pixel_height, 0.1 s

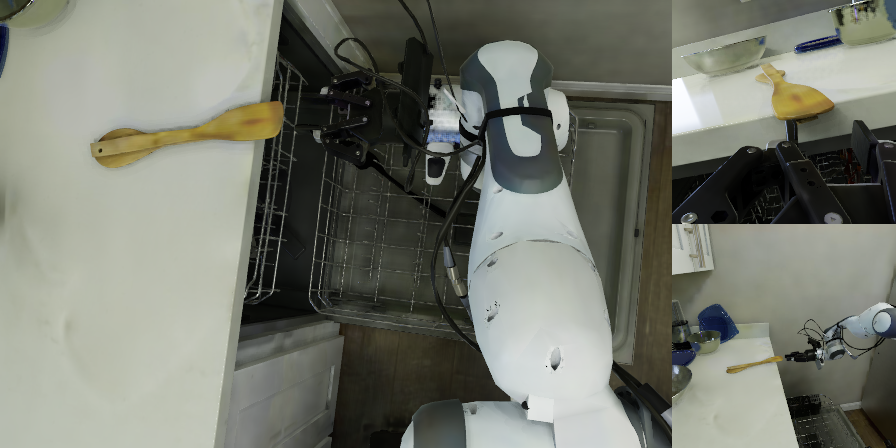R -267 857 238, -100 -2 8, 7 22 97, 44. Camera 856, -25 96 9, 97 25 0

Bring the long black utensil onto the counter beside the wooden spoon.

R306114004530504501501
